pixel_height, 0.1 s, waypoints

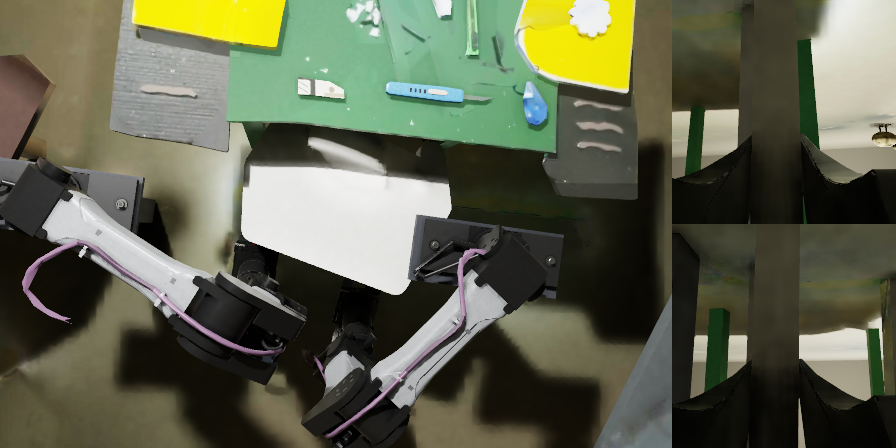R 165 1228 -100, 9 86 51, -98 0 18, 30. L -38 1156 -14, 4 91 42, -98 -3 17, 30. Camera 1374, 9 100 0, 100 -9 0

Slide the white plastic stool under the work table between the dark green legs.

R368254146504501500470 L274214218503506498470
